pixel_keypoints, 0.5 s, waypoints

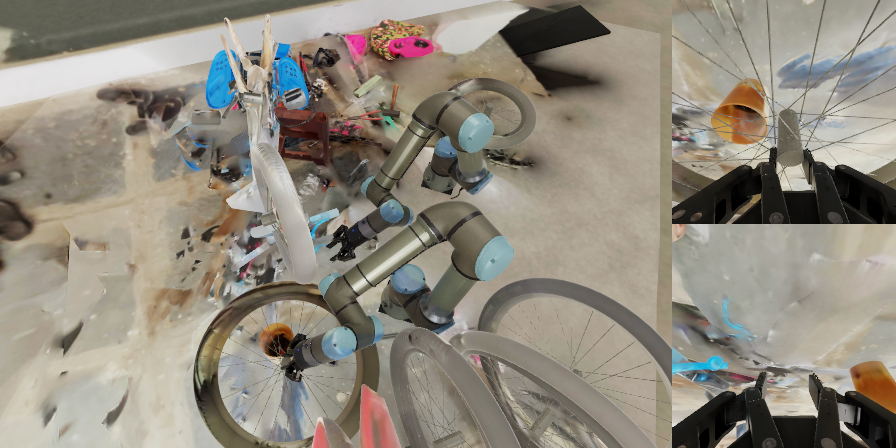R -17 107 1657, -69 51 51, 22 82 -52, 53. L -151 414 1333, -54 40 74, -7 85 -51, 33. Camera 1590, 0 -52 -86

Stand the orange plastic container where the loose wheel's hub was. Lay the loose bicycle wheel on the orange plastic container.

R539480560514492554520518553 L457650538438666543439656531
